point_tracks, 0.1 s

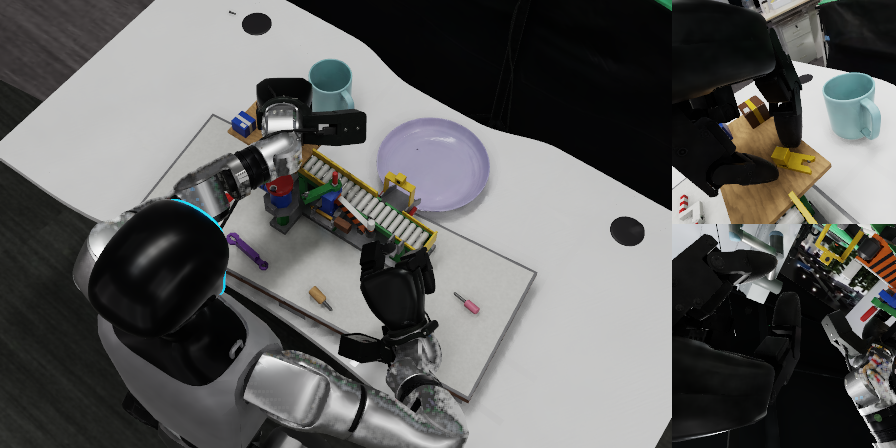R 90 45 1362, 25 -57 79, -70 -66 -26, 22, tips -9 69 131, -7 100 128, -48 45 62. L -58 -146 1522, -1 51 86, -23 84 -50, 21, tips 6 -75 130, 7 -99 129, -40 -46 63. Camera 1383, 0 -50 -86
0: (381.1, 307.8, 1.268)
1: (408.1, 264.5, 1.367)
2: (388.4, 245.8, 1.357)
3: (-0.009, 0.069, 0.131)
4: (-0.007, 0.100, 0.128)
5: (-0.048, 0.045, 0.062)
10: (298.6, 87.1, 1.419)
11: (296.9, 144.1, 1.512)
12: (303.3, 124.0, 1.533)
13: (0.006, -0.075, 0.130)
14: (0.007, -0.099, 0.129)
15: (-0.040, -0.046, 0.063)

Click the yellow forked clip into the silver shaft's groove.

0: (381.1, 307.8, 1.268)
1: (409.1, 265.6, 1.368)
2: (387.2, 244.8, 1.356)
10: (299.3, 88.0, 1.421)
11: (299.3, 140.2, 1.518)
12: (302.5, 130.5, 1.529)
13: (0.006, -0.080, 0.128)
14: (0.008, -0.095, 0.127)
